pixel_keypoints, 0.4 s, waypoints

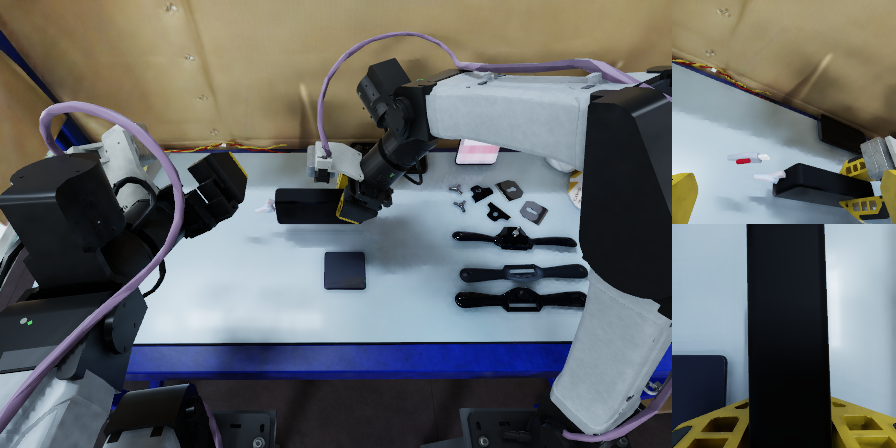R 11 -32 607, -53 48 70, -3 -83 55, 28. L -169 -52 464, 19 -56 81, 85 -32 -42, 94. Camera 562, 0 -54 -84

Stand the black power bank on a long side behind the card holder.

R556407505512485515511460502 L306523500400411498334463502
